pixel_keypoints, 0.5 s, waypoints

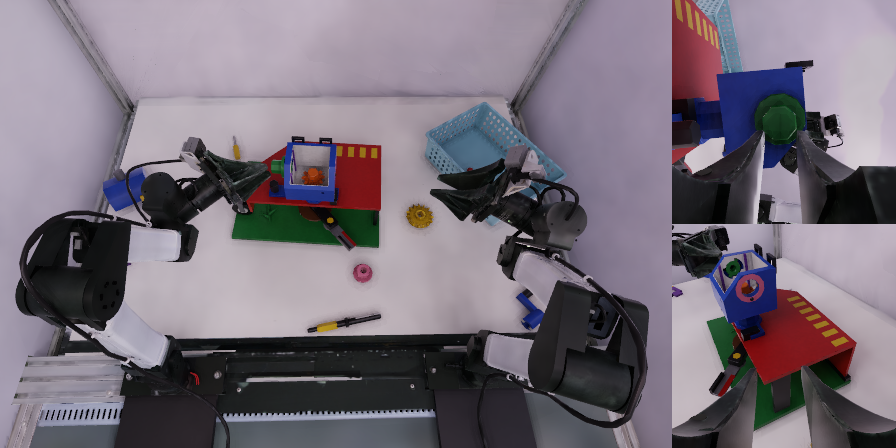R 200 -74 703, -86 -49 11, 49 -77 40, 33. L -153 -109 765, 75 -61 23, -4 -40 -92, 21. Camera 837, 1 -47 -88

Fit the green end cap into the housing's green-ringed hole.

R665488500602455502611428499 L375463506423408518425416493
